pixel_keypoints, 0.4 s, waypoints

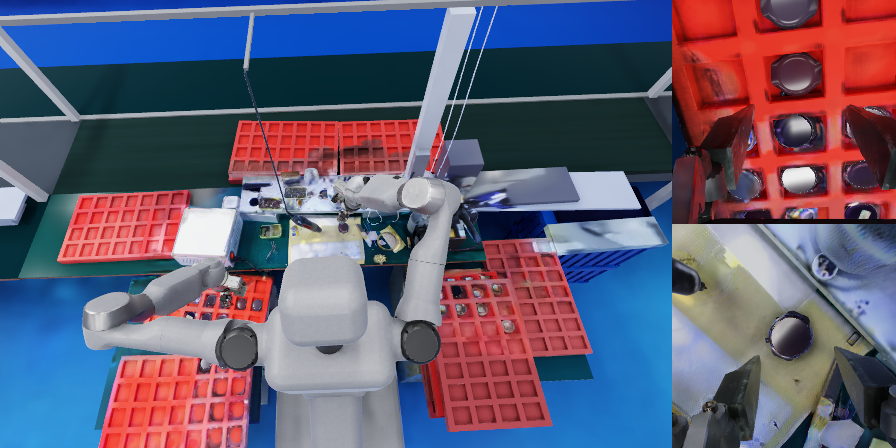R 36 -25 1473, -14 31 94, 61 -72 33, 52. L -416 302 1450, 4 46 88, -20 87 -45, 60. Camera 1544, -2 -46 -89

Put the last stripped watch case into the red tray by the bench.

done
